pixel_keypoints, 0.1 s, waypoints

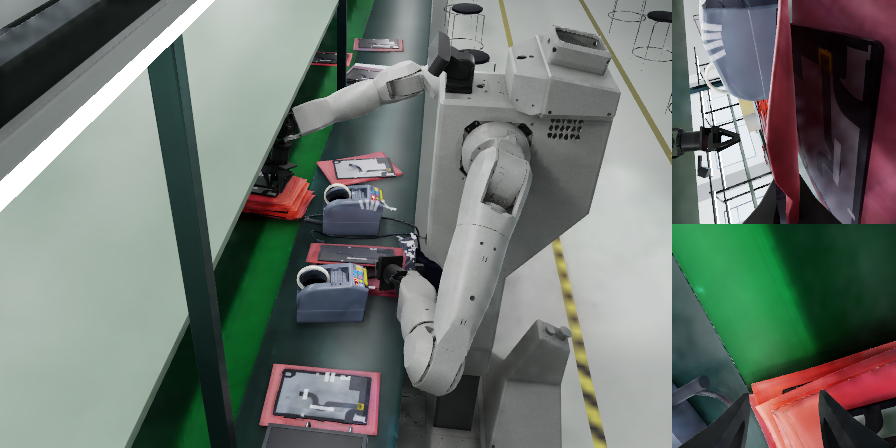R -202 -122 2219, -16 91 39, -84 -33 42, 43. L 126 118 1979, -36 -26 89, -7 96 25, 7. Camera 1313, 0 -83 -56

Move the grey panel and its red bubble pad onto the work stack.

R445395500449451499432440501 L561580500543563500543555501
